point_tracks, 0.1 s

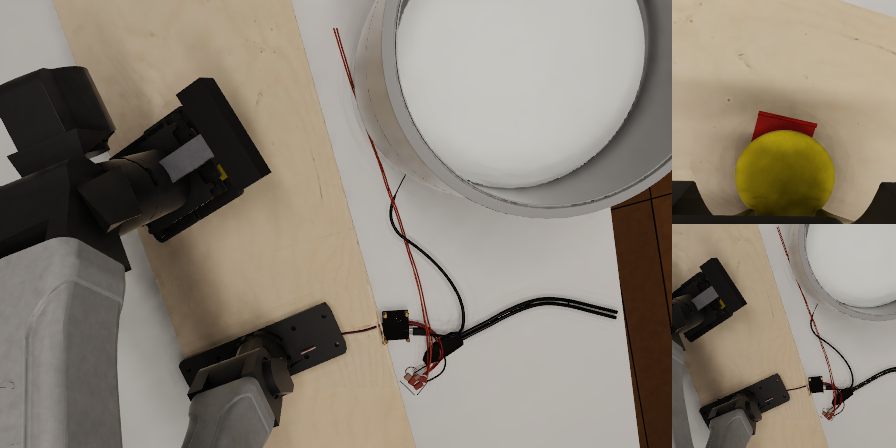R -178 -43 537, 18 -27 94, 51 85 14, 45. Camera 555, 1 20 -98
0: (106.3, 212.1, 0.423)
1: (158.3, 159.7, 0.532)
2: (191.2, 209.9, 0.541)

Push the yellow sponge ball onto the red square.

0: (116.2, 203.4, 0.420)
1: (164.7, 150.6, 0.528)
2: (198.7, 200.9, 0.538)
